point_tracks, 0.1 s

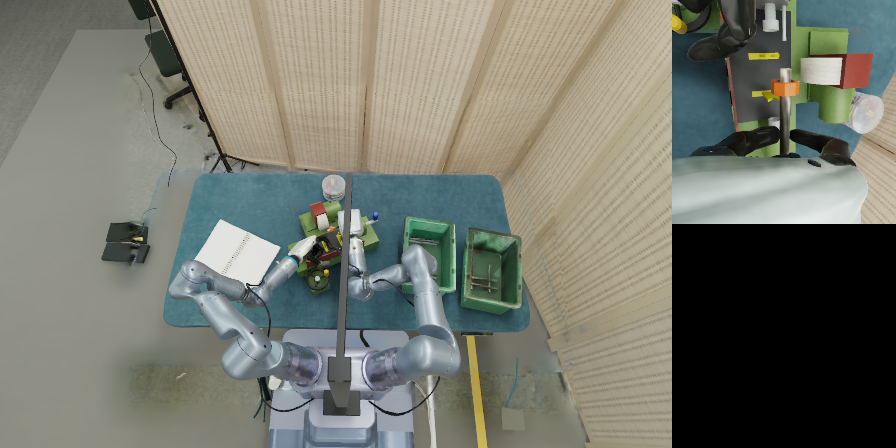R 29 4 1360, -11 18 98, -35 -93 13, 9, tips 1 107 99, -20 120 129, -26 79 87, -42 75 79, -59 69 78. L -25 107 1311, 88 32 36, 18 -91 36, 46, tips 4 86 124, 21 127 146, 30 69 105, 44 68 91, 58 62 77. Camera 1407, -2 -48 -88
0: (348.8, 218.6, 1.243)
1: (345.5, 228.8, 1.358)
2: (342.7, 221.4, 1.362)
3: (0.001, 0.107, 0.099)
4: (-0.020, 0.120, 0.129)
5: (-0.026, 0.079, 0.087)
6: (-0.042, 0.075, 0.079)
7: (-0.059, 0.069, 0.078)
10: (297.7, 244.4, 1.267)
11: (330.7, 245.9, 1.323)
12: (327.2, 263.6, 1.299)
13: (0.004, 0.086, 0.124)
14: (0.021, 0.127, 0.146)
15: (0.030, 0.069, 0.105)
16: (0.044, 0.068, 0.091)
17: (0.058, 0.062, 0.077)

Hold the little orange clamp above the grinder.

0: (358.6, 219.5, 1.234)
1: (354.5, 228.1, 1.350)
2: (352.7, 222.9, 1.353)
10: (302.3, 244.3, 1.276)
11: (336.2, 241.2, 1.323)
12: (334.2, 261.1, 1.295)
14: (0.021, 0.126, 0.146)
